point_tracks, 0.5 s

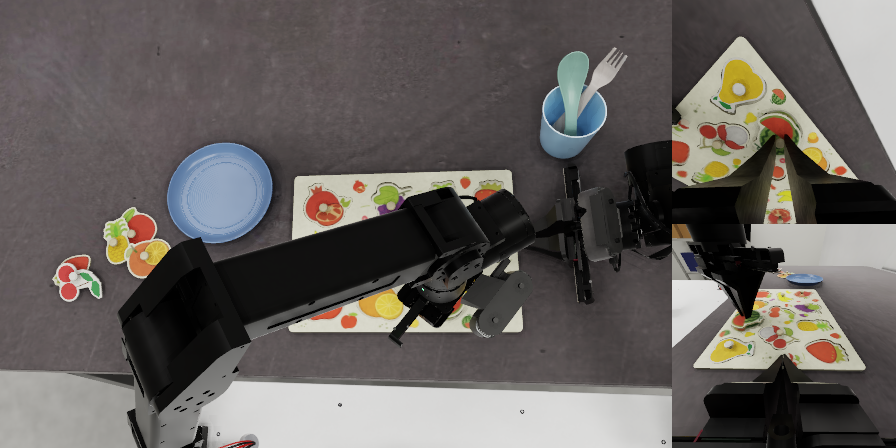R 228 22 848, -87 15 46, 2 -94 34, 0. L 125 87 822, 12 32 94, -64 75 -17, 11. Camera 842, -13 -33 -93
0: (617.4, 227.3, 0.792)
1: (516.8, 248.9, 0.845)
2: (515.6, 233.9, 0.851)
10: (439.9, 269.6, 0.709)
11: (429.8, 304.3, 0.819)
12: (445.3, 285.1, 0.824)

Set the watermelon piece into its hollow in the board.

0: (617.8, 229.0, 0.795)
1: (518.4, 250.7, 0.851)
2: (517.3, 235.8, 0.858)
10: (438.5, 273.4, 0.712)
11: (431.2, 305.0, 0.823)
12: (441.3, 292.7, 0.827)
